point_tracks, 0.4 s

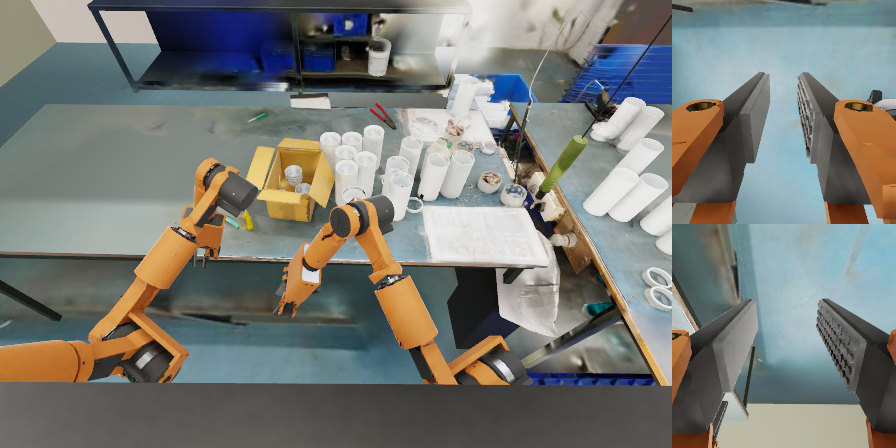R -125 175 718, -42 55 72, 0 79 -61, 40. L -344 94 809, -36 58 73, 93 23 28, 18. Base. Camera 943, 0 -61 -79
0: (298.4, 279.3, 0.632)
1: (281.7, 289.8, 0.737)
2: (278.7, 315.0, 0.700)
10: (202.4, 235.2, 0.721)
11: (207.8, 262.8, 0.814)
12: (191.8, 259.8, 0.803)
base: (0.000, 0.000, 0.000)

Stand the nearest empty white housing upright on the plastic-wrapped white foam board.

0: (298.5, 279.3, 0.632)
1: (281.8, 289.4, 0.738)
2: (278.7, 315.6, 0.699)
10: (202.4, 235.2, 0.721)
11: (208.1, 262.8, 0.814)
12: (191.6, 259.8, 0.803)
base: (0.017, -0.010, 0.000)
